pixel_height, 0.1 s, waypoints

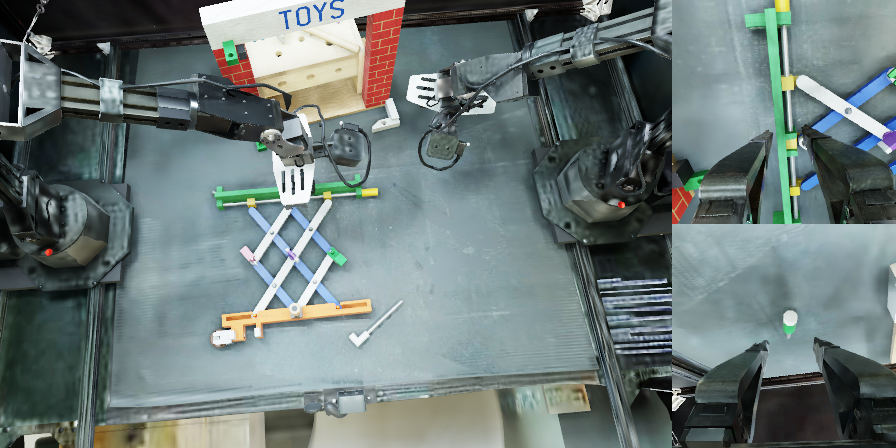R 198 773 514, 8 90 43, -98 -1 20, 38. L -64 754 329, 17 99 1, 6 0 -100, 23. Camera 818, -1 95 32, 100 1 0

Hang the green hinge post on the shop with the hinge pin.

R444099045500499499501 L306180068500498496501
